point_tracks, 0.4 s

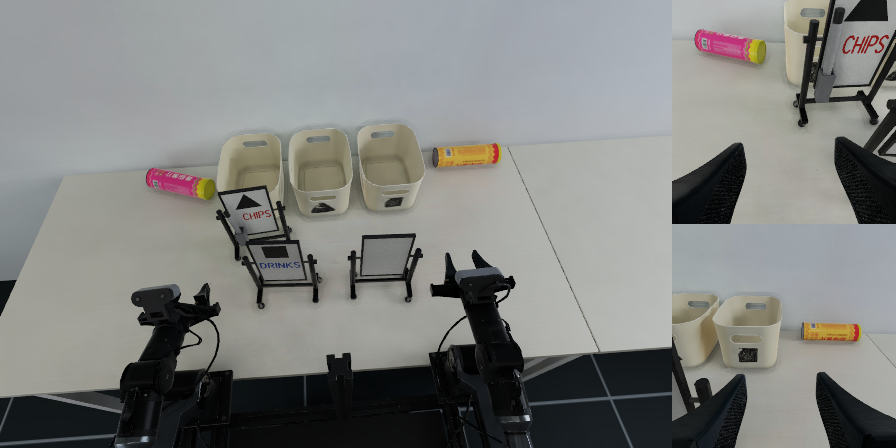R 270 74 777, -5 -73 68, 99 -10 -3, 51. L -320 150 799, -2 -47 88, 99 -14 -5, 61. Camera 941, -3 -55 -84
0: (480.2, 308.0, 0.695)
1: (445.4, 260.1, 0.778)
2: (478.6, 256.8, 0.776)
10: (169.7, 331.6, 0.693)
11: (208.6, 289.6, 0.797)
12: (173.3, 294.2, 0.801)

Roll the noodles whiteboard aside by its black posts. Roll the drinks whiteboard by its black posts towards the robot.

0: (472.2, 295.6, 0.697)
1: (435.2, 270.2, 0.806)
2: (452.7, 264.6, 0.810)
10: (173.2, 302.3, 0.688)
11: (216.3, 285.5, 0.801)
12: (197.0, 281.7, 0.809)
